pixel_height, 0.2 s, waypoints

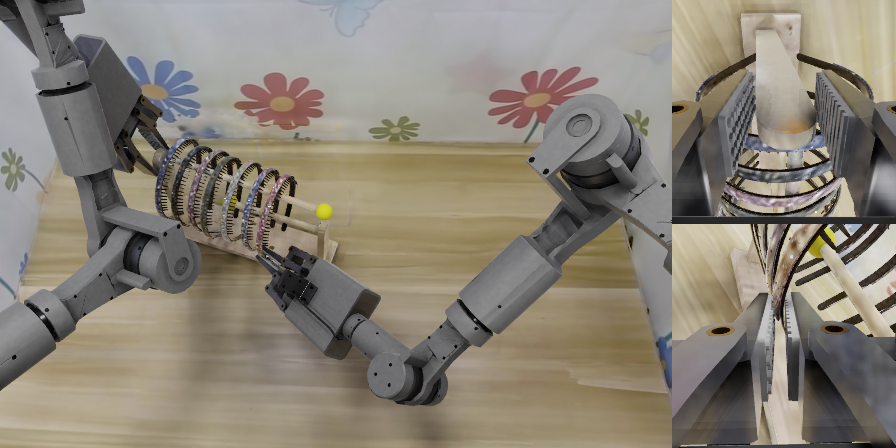R -99 771 370, -61 41 67, 52 -43 74, 5. L -266 678 489, 18 98 8, 32 -14 94, 32. Camera 878, 0 87 49, 100 0 0

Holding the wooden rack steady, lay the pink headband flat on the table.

R269259105500500500495 L153156199500500500496
